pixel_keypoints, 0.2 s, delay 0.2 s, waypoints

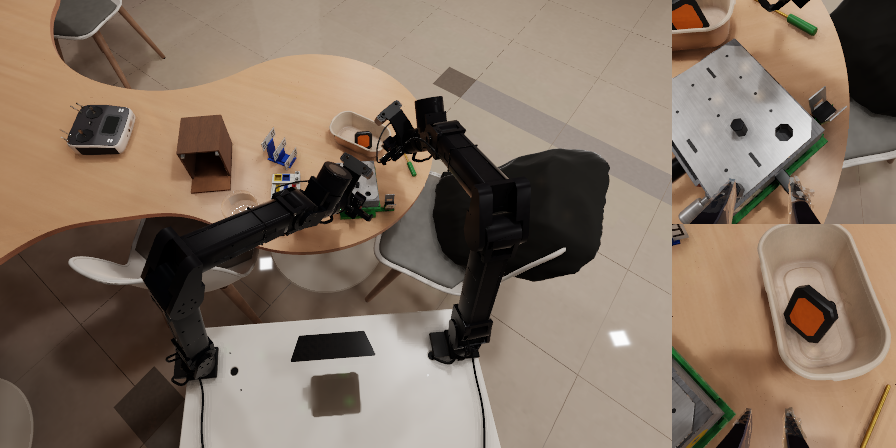R 138 -215 1002, -48 -11 87, 72 -62 31, 17. L 42 -74 907, 45 -22 87, 78 57 -26, 28. Camera 927, -1 -47 -88

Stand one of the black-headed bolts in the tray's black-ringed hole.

R593384474556397473561389471 L495445519523456520511441520
